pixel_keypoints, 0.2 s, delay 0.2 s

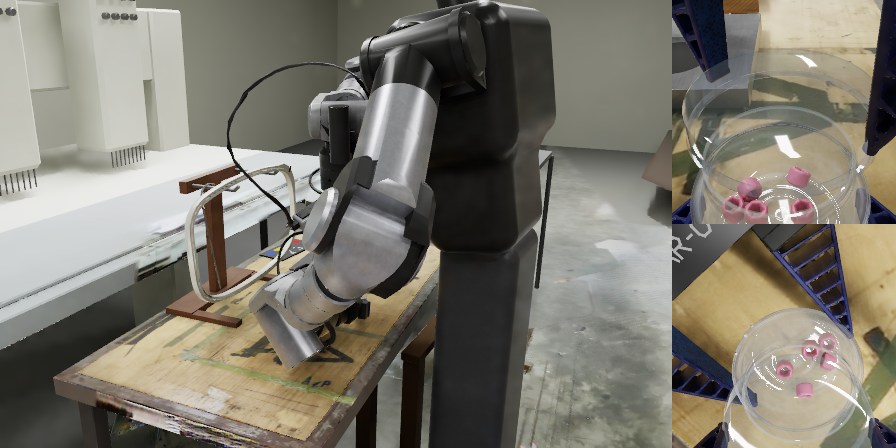R 23 84 1129, -1 95 30, -52 -26 81, 65. L 19 143 1144, 35 -7 93, 93 11 -34, 72. Camera 497, 0 -95 -30

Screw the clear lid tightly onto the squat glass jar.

R512487506517582521505570491 L487629500522613506497607494
